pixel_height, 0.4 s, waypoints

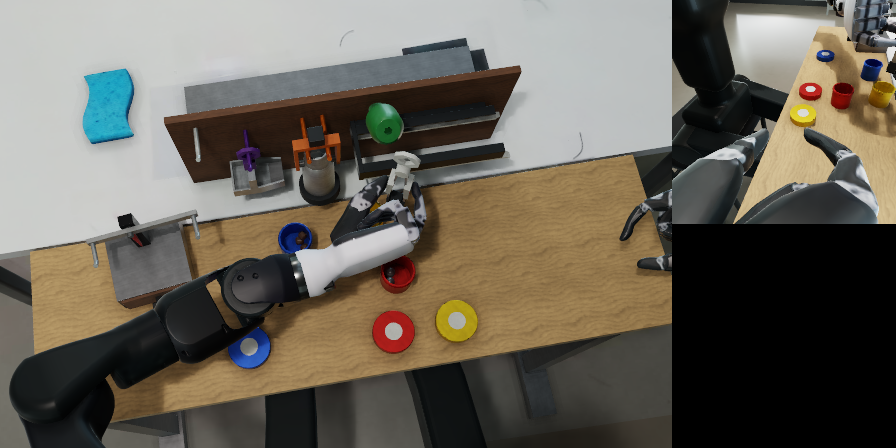R 356 841 242, -84 34 -43, -44 4 90, 29, tips 7 96 172, 8 143 187, -6 95 121, -25 98 124, -43 98 120. L 78 855 329, 22 11 97, 98 3 -22, 28, tips 4 114 163, 5 167 168, 14 112 108, 34 115 106, 51 120 104. Camera 1021, 0 95 31, 100 0 0

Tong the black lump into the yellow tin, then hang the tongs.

R636250180500500500505t500501500i500500500 L379189141499505500491t500500500i500500500m500500500
